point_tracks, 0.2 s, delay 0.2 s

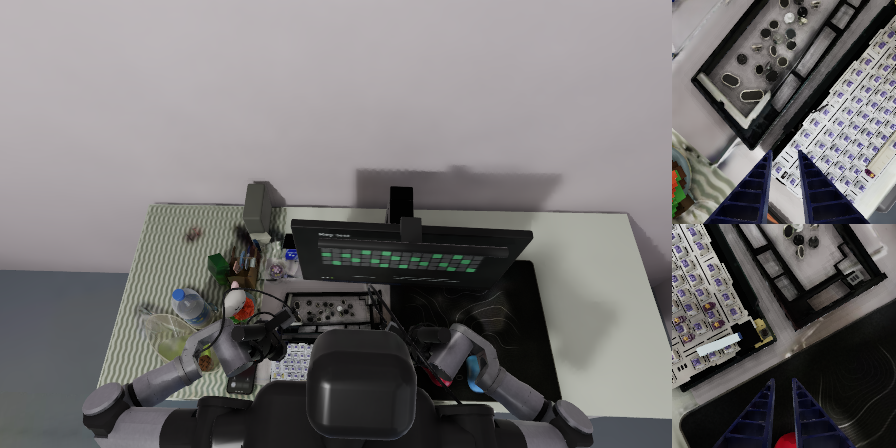R 183 350 1258, -37 18 91, 48 -80 36, 19. L -150 332 1250, 38 16 91, 63 68 -38, 27. Camera 1339, -2 -48 -88
0: (421.4, 347.7, 1.149)
1: (395.9, 350.5, 1.251)
2: (401.6, 338.6, 1.265)
10: (261.8, 342.7, 1.141)
11: (289.0, 345.2, 1.241)
12: (279.5, 332.4, 1.259)

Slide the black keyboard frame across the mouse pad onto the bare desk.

0: (375.1, 323.0, 1.185)
1: (361.7, 338.2, 1.281)
2: (362.6, 325.4, 1.299)
10: (261.8, 342.7, 1.141)
11: (288.9, 345.1, 1.241)
12: (279.5, 332.5, 1.259)
